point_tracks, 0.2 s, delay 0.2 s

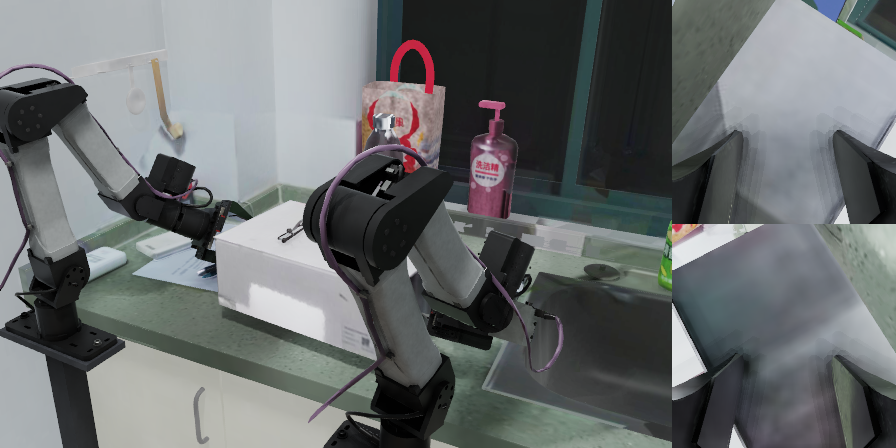R 157 112 1061, -6 5 100, -27 96 -6, 65. L -158 36 1263, 84 34 43, 31 -94 13, 66. Camera 621, 0 -92 -39
0: (452.8, 299.8, 0.941)
1: (442.3, 268.9, 1.063)
2: (428.0, 320.9, 1.058)
10: (192.7, 221.6, 1.211)
11: (259.5, 221.7, 1.268)
12: (244.6, 264.6, 1.257)

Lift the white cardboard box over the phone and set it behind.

0: (446.4, 232.7, 0.953)
1: (423.7, 201.5, 1.070)
2: (412.5, 254.2, 1.071)
10: (204.2, 178.3, 1.181)
11: (274.5, 176.4, 1.225)
12: (260.7, 221.6, 1.219)
